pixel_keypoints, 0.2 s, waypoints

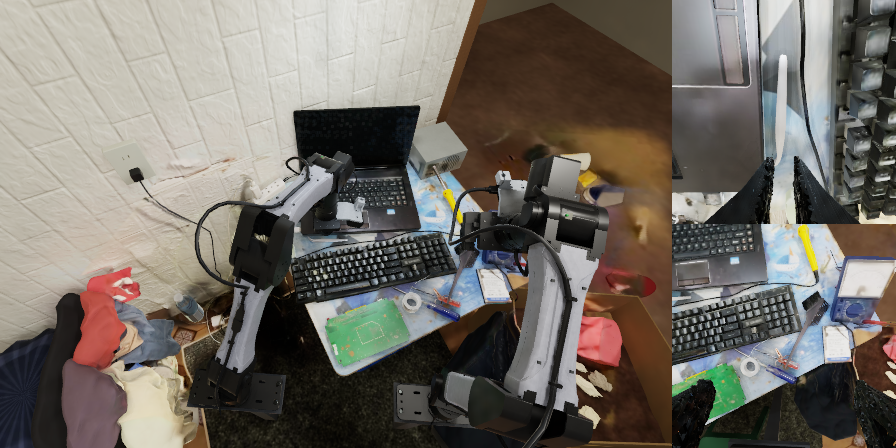R 293 22 687, -1 9 100, 100 6 1, 94. L -28 18 978, -2 55 84, 8 83 -54, 16. Camera 898, 1 -54 -84

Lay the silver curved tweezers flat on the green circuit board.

R683511500 L491472507490521504490501508
